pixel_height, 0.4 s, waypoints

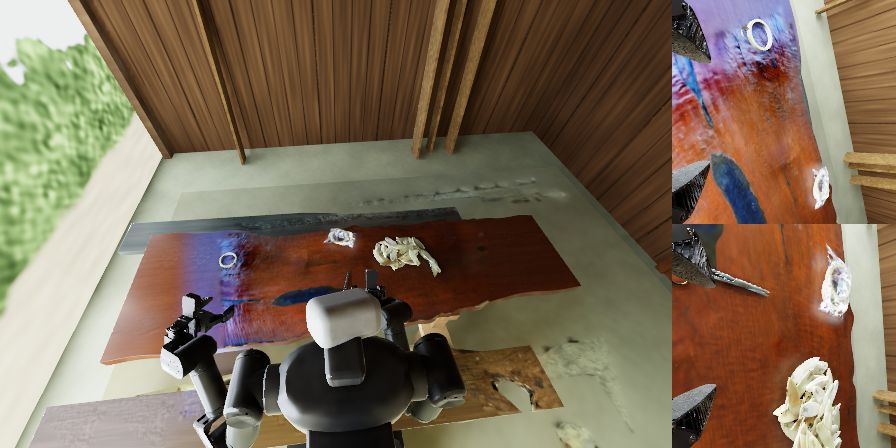R 125 1186 593, 2 71 70, 100 0 -3, 92. L -468 1054 466, 23 58 78, 95 3 -30, 92. Camera 1306, -1 78 63, 100 2 0

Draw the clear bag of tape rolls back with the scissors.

R362286108499502501500
